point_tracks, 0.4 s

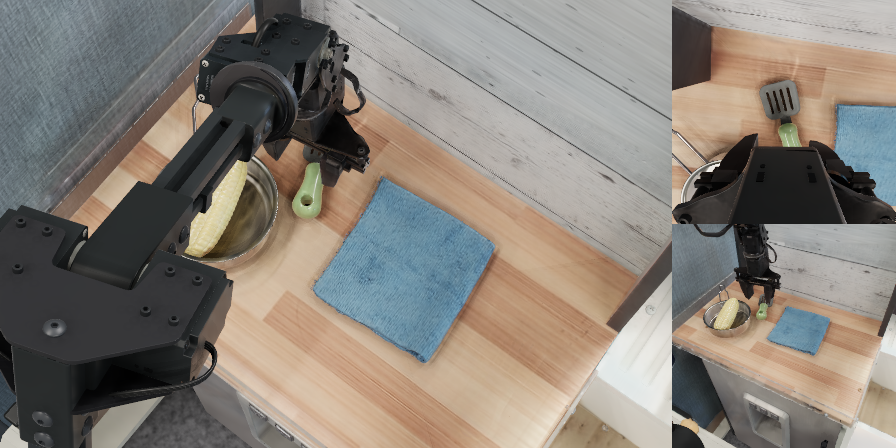R -22 -52 801, 3 36 93, 87 45 -20, 41. Camera 766, 0 -39 -92
0: (298.1, 76.9, 0.689)
1: (272.6, 137.4, 0.807)
2: (342.8, 172.6, 0.795)

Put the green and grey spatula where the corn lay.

0: (313.8, 76.6, 0.695)
1: (282.6, 138.1, 0.813)
2: (353.4, 174.6, 0.801)
